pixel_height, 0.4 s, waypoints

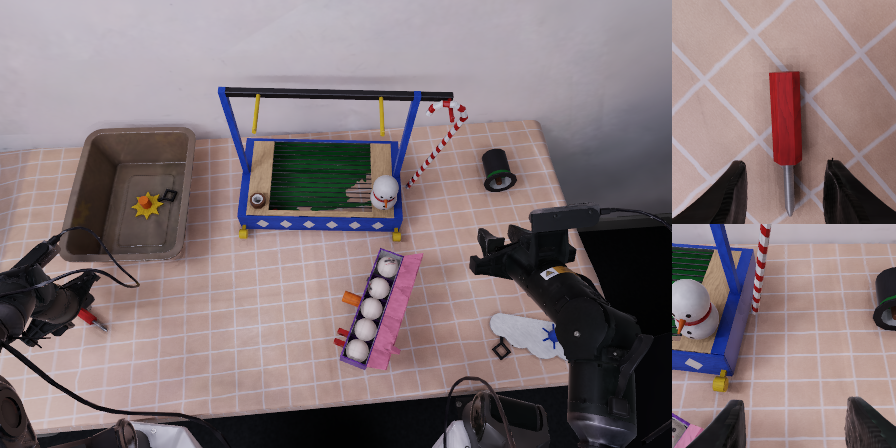R 256 593 267, -13 63 76, 99 2 15, 39. L -458 793 197, -16 98 11, 56 0 83, 33. Camera 856, 2 90 43, 100 -2 0

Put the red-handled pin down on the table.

R499235262500500500501 L074311064501499501499
